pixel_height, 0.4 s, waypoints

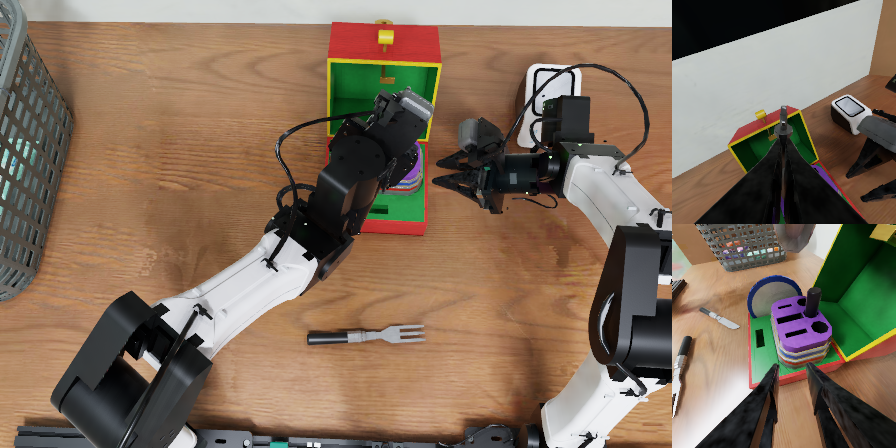R 157 776 369, -86 46 22, 27 6 96, 28. L 72 644 404, 39 18 90, 86 29 -43, 6. Camera 893, -1 94 35, 100 1 0

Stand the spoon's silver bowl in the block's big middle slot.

R445169129507497504501 L390130213509455464494
